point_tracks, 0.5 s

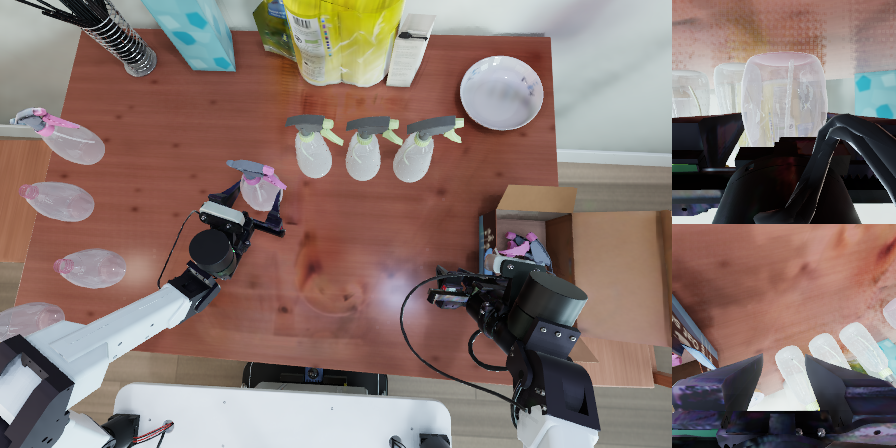R 198 84 564, -23 -39 89, -94 -14 -30, 43. L -155 -71 670, 31 -84 45, -95 -32 6, 77. Camera 713, -6 -19 -98
0: (497.6, 317.4, 0.457)
1: (465.9, 274.5, 0.573)
2: (435.3, 271.0, 0.554)
10: (233.7, 239.9, 0.616)
11: (238.0, 182.1, 0.673)
12: (282.3, 196.8, 0.667)

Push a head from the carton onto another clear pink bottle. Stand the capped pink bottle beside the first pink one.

0: (557.9, 287.0, 0.441)
1: (532.0, 282.6, 0.559)
2: (501.2, 260.6, 0.562)
10: (249.0, 204.2, 0.631)
11: (247.3, 152.4, 0.682)
12: (274.5, 154.5, 0.680)
